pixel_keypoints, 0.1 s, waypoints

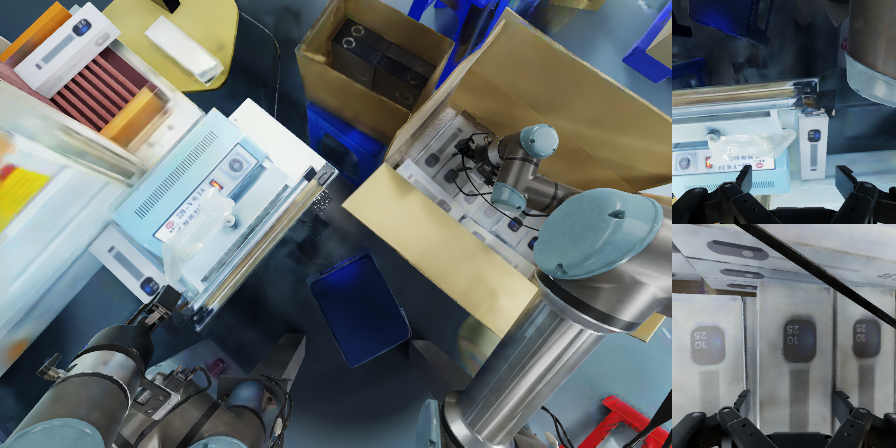R 405 -189 1002, -14 -3 99, -71 -69 -12, 88. L -311 142 522, -28 -19 94, -71 70 -7, 88. Camera 780, -2 -14 -99

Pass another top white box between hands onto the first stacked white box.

R652403500640432500617395501 L288689501287664500336594501
